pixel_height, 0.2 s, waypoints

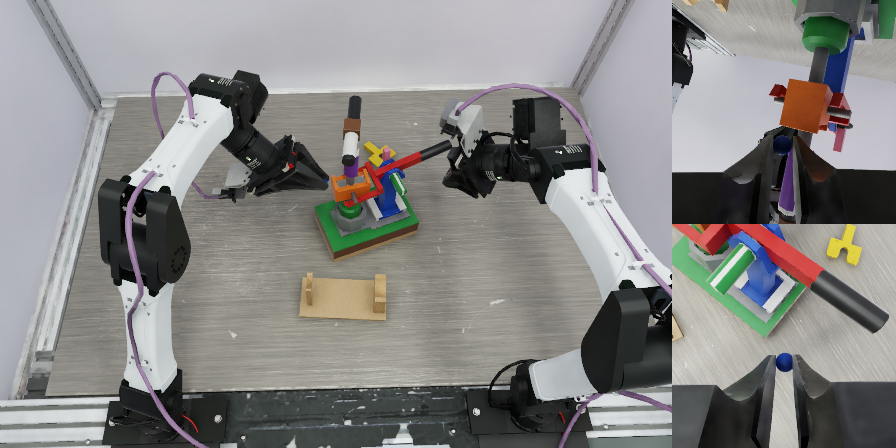R 189 754 540, -66 59 46, 50 -10 86, 13. L -37 762 532, 64 75 -19, 8 18 98, 13. Camera 959, -1 86 51, 100 1 0

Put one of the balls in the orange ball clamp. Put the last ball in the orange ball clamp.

R424173226513472504487 L322178206502498495487
